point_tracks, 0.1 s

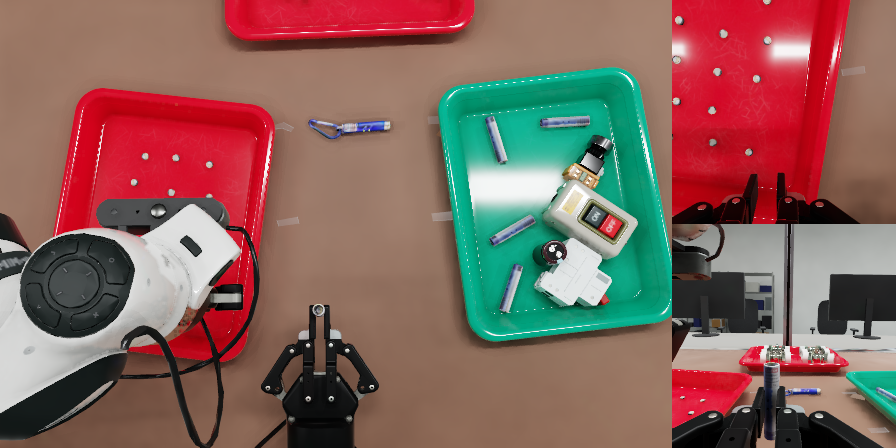R -18 104 749, -1 -99 14, 100 -1 -2, 13. L -163 90 774, 1 13 99, 100 -2 -1, 20. Camera 865, -2 -14 -99
0: (320.7, 425.5, 0.733)
1: (305.4, 316.4, 0.749)
2: (334.3, 316.1, 0.749)
10: (170.3, 298.3, 0.655)
11: (214.2, 300.2, 0.774)
12: (180.2, 301.0, 0.774)

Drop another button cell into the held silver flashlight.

0: (320.6, 425.5, 0.733)
1: (310.8, 316.3, 0.749)
2: (328.5, 316.1, 0.749)
10: (152.3, 298.2, 0.697)
11: (196.9, 300.9, 0.816)
12: (165.0, 301.1, 0.816)
